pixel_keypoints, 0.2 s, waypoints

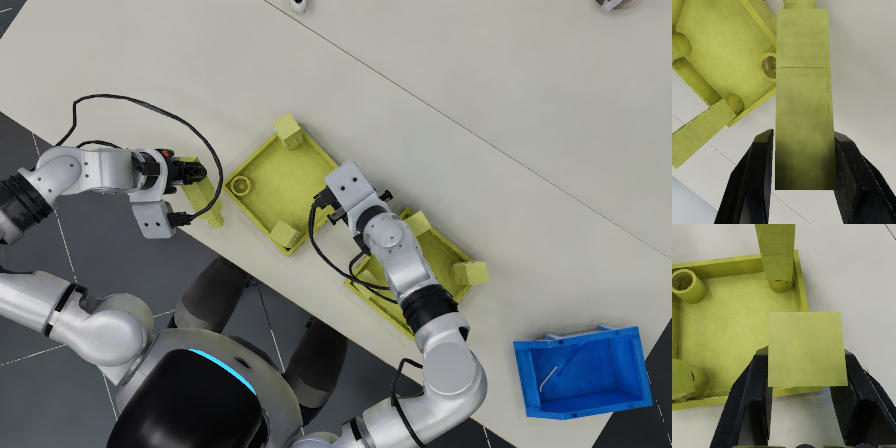R 5 -61 951, -43 -52 73, 80 -60 4, 30. L -215 -76 931, 38 -6 92, -92 3 38, 31. Camera 1043, 0 -5 -100

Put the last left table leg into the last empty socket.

R540503501498447503508435501 L312435483362421476373424488
